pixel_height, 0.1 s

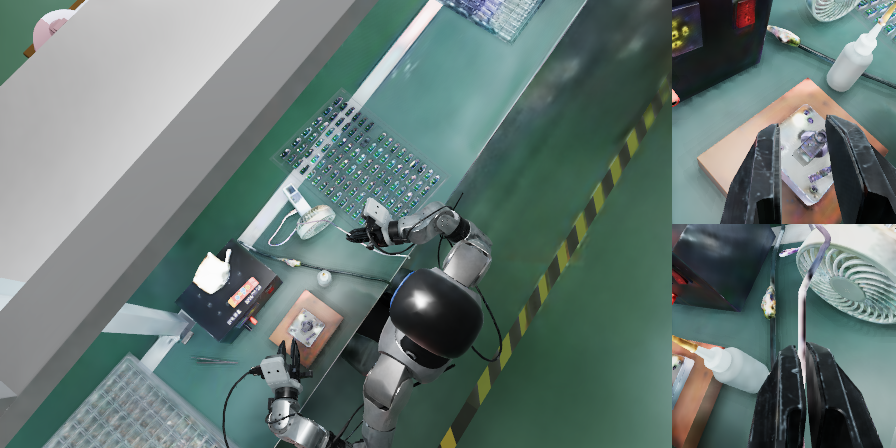R 34 1091 257, -88 48 1, 26 47 85, 2. L -107 1089 8, -2 44 90, 95 -26 15, 19. Camera 1213, 0 97 26, 100 0 0

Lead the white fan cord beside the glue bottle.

R349250120494493501498 L289344124500500500501
